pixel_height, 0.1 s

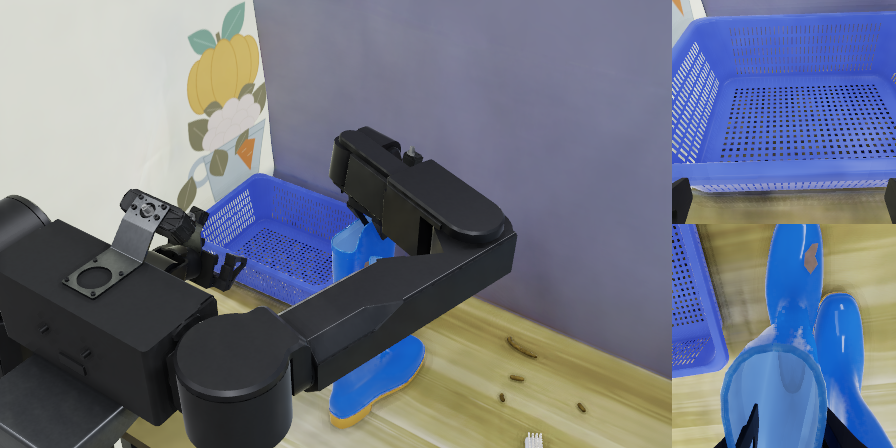R 70 863 1149, 6 99 15, 73 6 -68, 30. L -215 1001 1257, 52 37 77, 83 2 -56, 99. Camera 1128, 0 60 80, 100 0 0

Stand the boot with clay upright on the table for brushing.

R384211293500500500470 L221253127
